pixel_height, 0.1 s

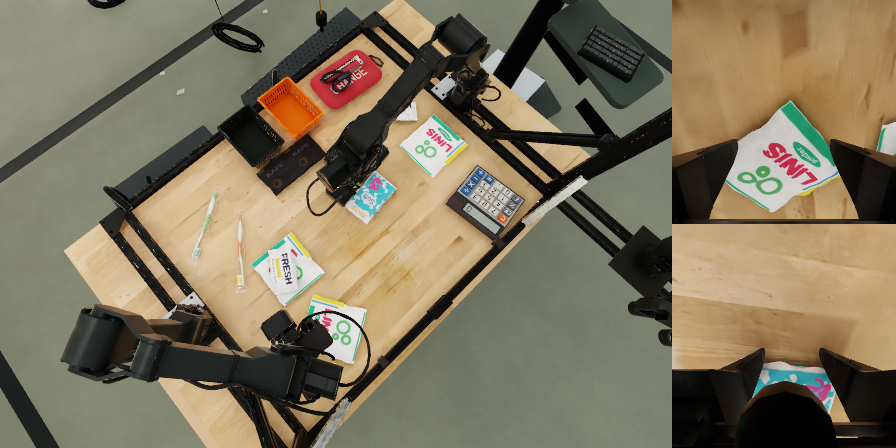R 56 871 336, 1 100 1, 64 -1 77, 64. L -75 827 -80, 11 99 8, -58 -1 81, 77. Camera 888, 0 97 25, 100 0 0

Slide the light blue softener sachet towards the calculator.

R362187015500500500501 L303348061500500500501
